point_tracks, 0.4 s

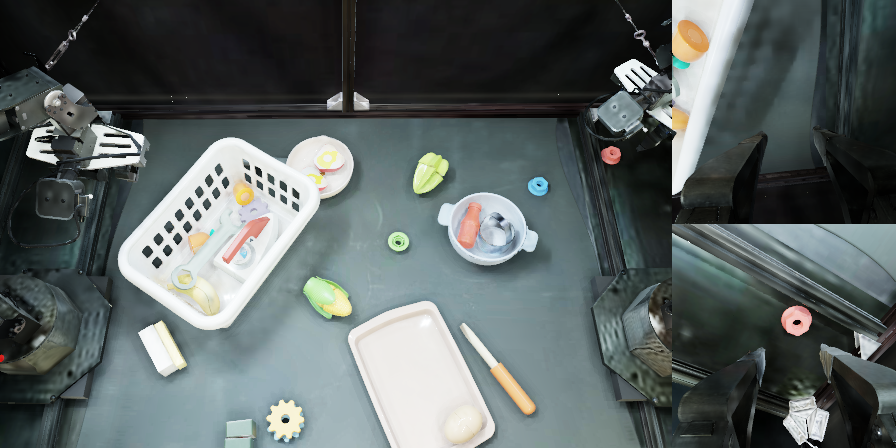R 490 -147 928, 1 45 89, -50 -77 40, 42. L -324 -70 831, 1 39 92, -100 -7 4, 35. Camera 851, -1 -44 -90
0: (668.5, 87.3, 0.821)
1: (644.3, 149.1, 0.916)
2: (617.9, 122.6, 0.940)
10: (83.2, 133.3, 0.720)
11: (99.8, 175.4, 0.832)
12: (136.0, 177.8, 0.829)

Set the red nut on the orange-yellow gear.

0: (668.9, 86.1, 0.822)
1: (644.5, 147.3, 0.917)
2: (618.2, 121.1, 0.941)
10: (83.2, 135.0, 0.724)
11: (99.1, 176.8, 0.836)
12: (136.0, 178.9, 0.834)
